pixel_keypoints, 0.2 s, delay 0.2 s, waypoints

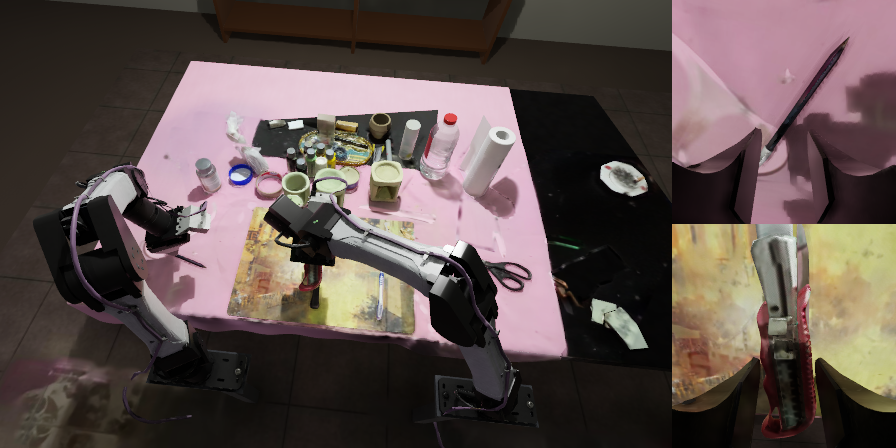R -53 75 830, -4 5 100, 99 13 3, 45. L -402 51 883, 29 45 85, 13 86 -50, 38. Camera 845, 2 -52 -85

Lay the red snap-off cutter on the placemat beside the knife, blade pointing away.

R451565527455560525463562522 L299496494334548489338518492
